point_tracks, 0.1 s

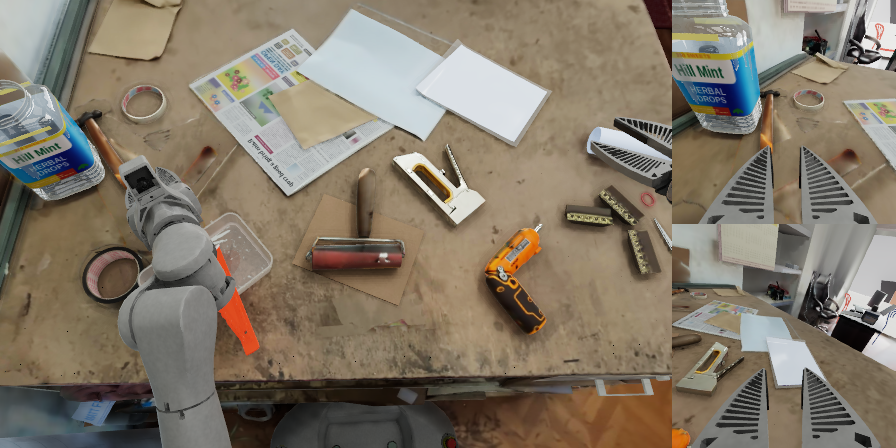R 438 -139 707, -54 -51 66, 73 -68 7, 46. L -328 -76 777, -49 -40 78, 82 -51 26, 36. Camera 762, 3 -40 -92
0: (692.9, 169.1, 0.628)
1: (597.4, 150.5, 0.705)
2: (625.8, 122.8, 0.710)
10: (160.7, 205.4, 0.684)
11: (163.2, 172.8, 0.785)
12: (133.1, 188.3, 0.770)

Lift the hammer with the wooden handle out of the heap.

0: (693.1, 169.1, 0.627)
1: (597.3, 150.7, 0.705)
2: (626.2, 122.5, 0.710)
10: (139.8, 200.2, 0.696)
11: (142.9, 170.7, 0.798)
12: (113.8, 186.8, 0.782)
